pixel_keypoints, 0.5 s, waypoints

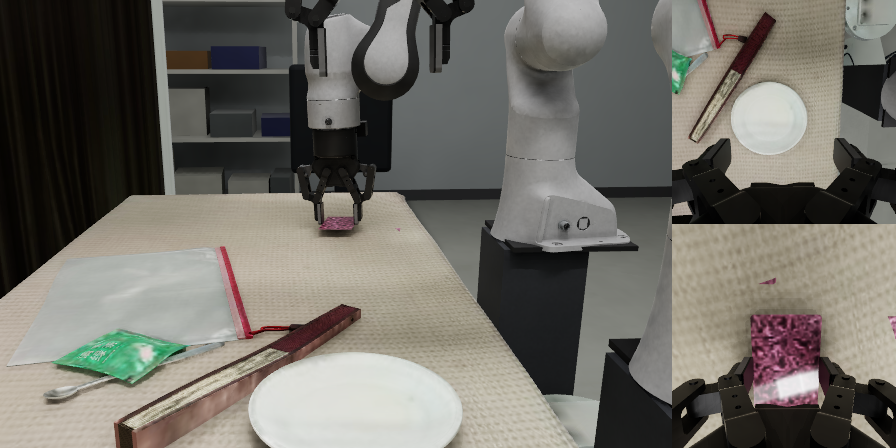R 5 -15 1096, 5 96 26, 98 1 -20, 54. L 35 -129 509, 4 96 26, 100 -4 1, 85. Camera 304, 0 -96 -26

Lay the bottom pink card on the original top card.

R527377485520482484556476484
